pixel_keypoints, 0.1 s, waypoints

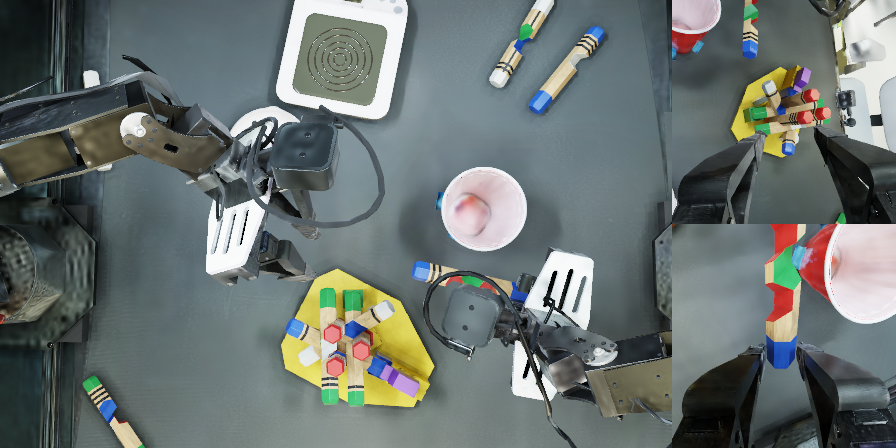R 213 81 723, -6 -21 98, 22 -96 -19, 22. L -28 29 623, 60 50 63, -11 83 -55, 37. Camera 863, -6 -7 -100

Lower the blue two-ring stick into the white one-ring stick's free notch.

R711691464663627465669603469 L424411496499561486504488499
